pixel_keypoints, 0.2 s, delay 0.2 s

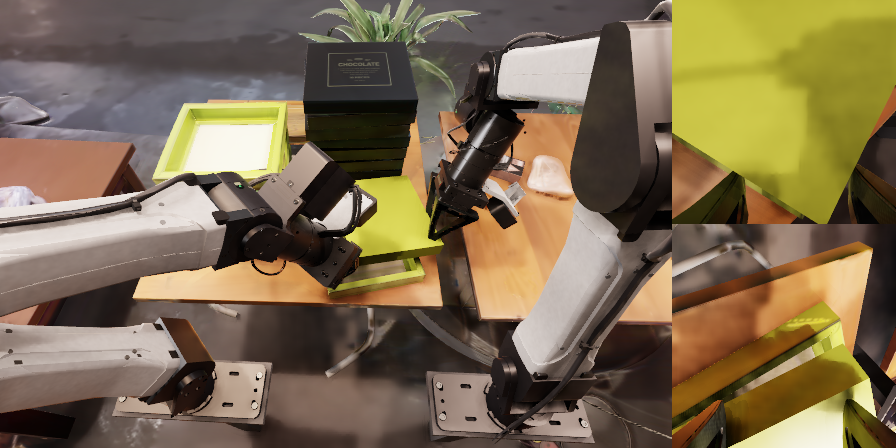R 164 -3 581, -36 76 54, -14 53 -84, 59. L 6 50 539, 41 24 88, 71 52 -47, 51. Camera 559, -1 -58 -82

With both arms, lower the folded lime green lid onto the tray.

R632406499589485486593517487 L464521491521558495491521490
